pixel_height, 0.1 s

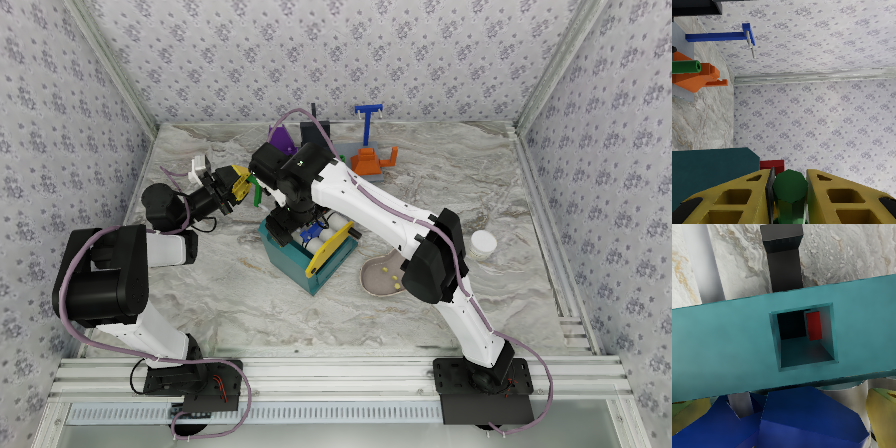R -87 694 405, -13 98 17, 73 -2 68, 79. L -202 640 496, 80 -6 60, -4 -100 -5, 15. Camera 855, -1 86 50, 100 1 0

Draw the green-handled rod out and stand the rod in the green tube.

R297221171502499505499 L246176213499499500498
